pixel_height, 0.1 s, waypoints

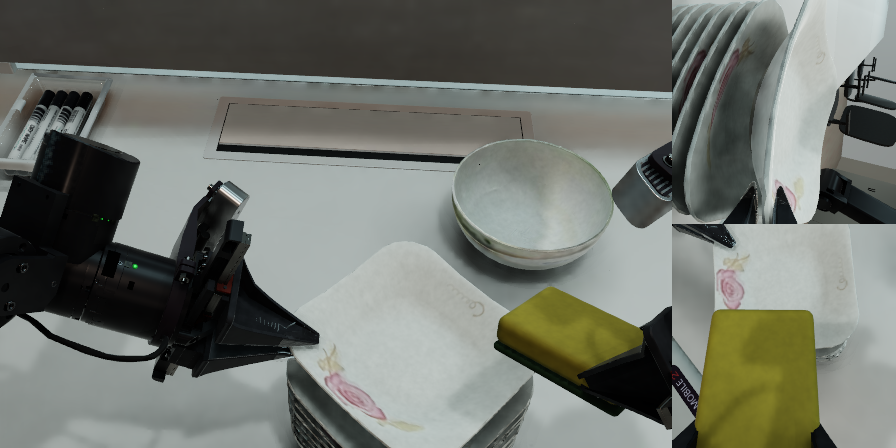R 159 354 224, -53 79 31, 73 24 64, 47. L -28 458 308, 90 43 -2, 43 -91 -1, 9. Camera 609, 0 74 68, 100 0 0

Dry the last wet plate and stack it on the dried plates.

R626367254498499501455 L301338157501503496491
